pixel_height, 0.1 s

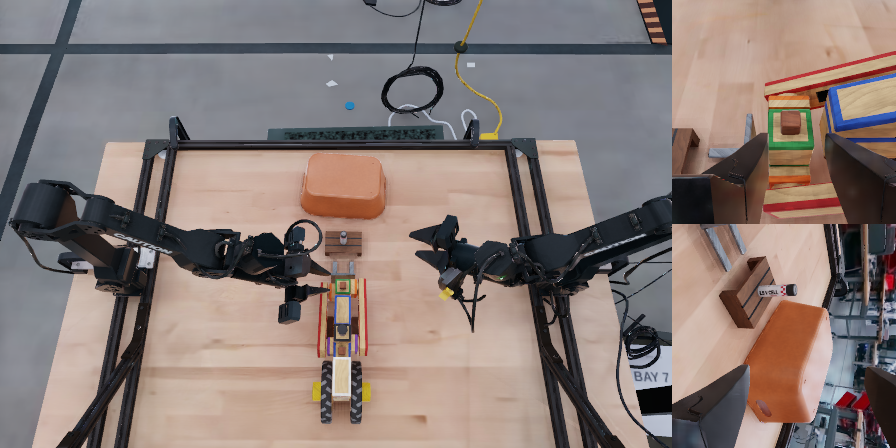R 155 878 343, -81 39 43, -29 -91 28, 60. L -35 891 270, 82 57 -2, -2 1 -100, 29. Camera 1021, -1 91 41, 100 1 0

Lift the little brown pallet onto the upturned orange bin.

R419245143500500500501 L330282123499500500499
